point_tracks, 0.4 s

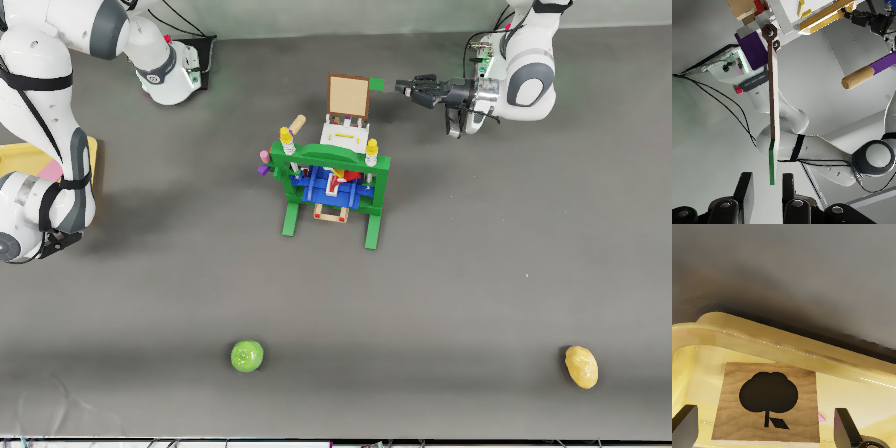R -773 -63 1114, -30 -32 90, -87 48 -12, 84. L 160 -340 996, -98 -15 10, -18 71 -68, 20. Camera 1061, -4 -32 -95
0: (41.5, 214.0, 1.006)
1: (74.8, 192.3, 1.121)
2: (38.8, 210.2, 1.108)
10: (449.8, 92.4, 0.984)
11: (400.1, 90.5, 0.982)
12: (401.2, 82.8, 1.009)

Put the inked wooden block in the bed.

0: (42.6, 214.0, 1.009)
1: (76.3, 192.7, 1.123)
2: (40.2, 210.4, 1.111)
10: (449.8, 92.4, 0.984)
11: (400.1, 90.6, 0.982)
12: (401.3, 82.8, 1.009)
